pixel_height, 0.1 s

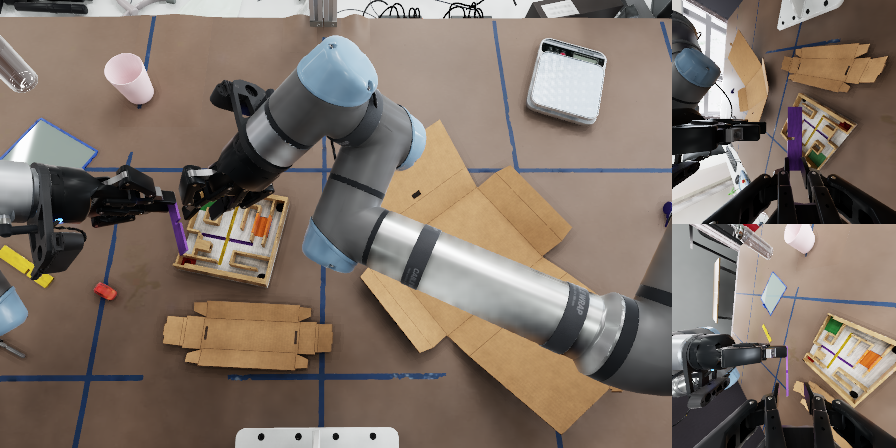R -190 589 237, -66 71 -25, 67 71 24, 41. L -260 619 264, 67 70 24, -66 71 -24, 21. Camera 792, 1 94 35, 100 -1 0

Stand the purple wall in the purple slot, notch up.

R192217189500501500483 L164202172500500500479
